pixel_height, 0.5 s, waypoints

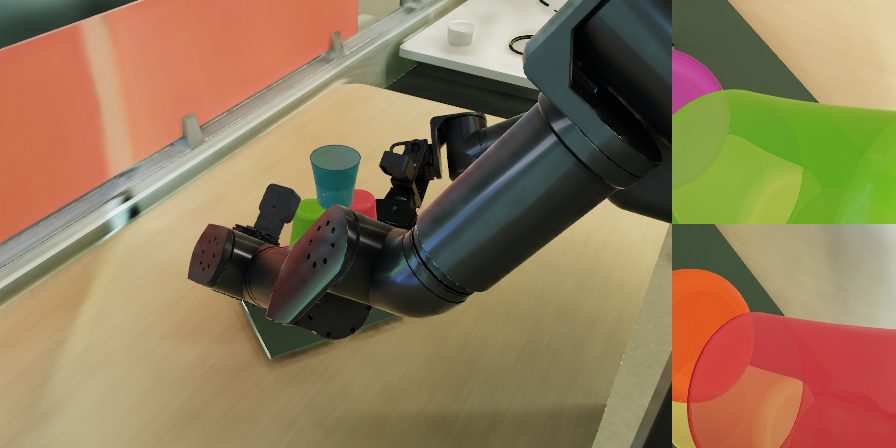R 73 726 887, -38 58 -72, -88 0 47, 76. L -69 726 839, 32 73 61, 88 0 -47, 75. Camera 762, 0 58 81, 100 0 0

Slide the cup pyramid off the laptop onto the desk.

R376267036499500500483 L293284036499499500484
